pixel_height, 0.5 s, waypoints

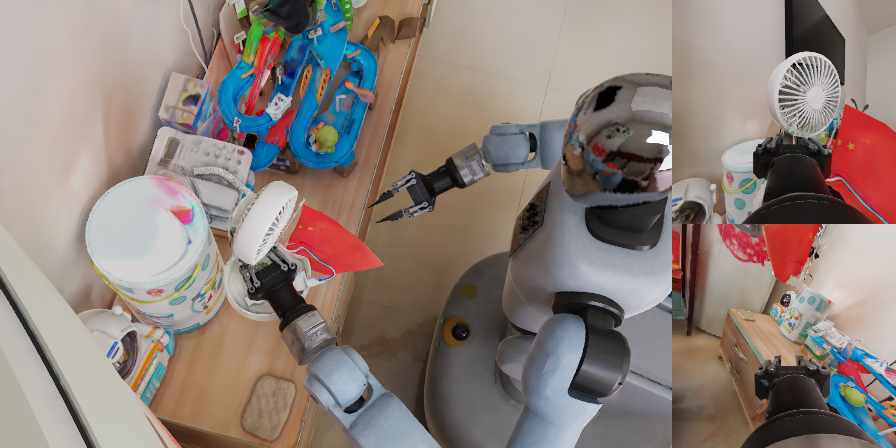R 84 1560 748, -88 34 -33, -47 -47 75, 34. L -161 1285 579, -55 -1 84, 83 3 55, 26. Camera 1959, 0 91 42, 100 0 0

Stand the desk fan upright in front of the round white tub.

R377213399500500500501 L248279477499527497474
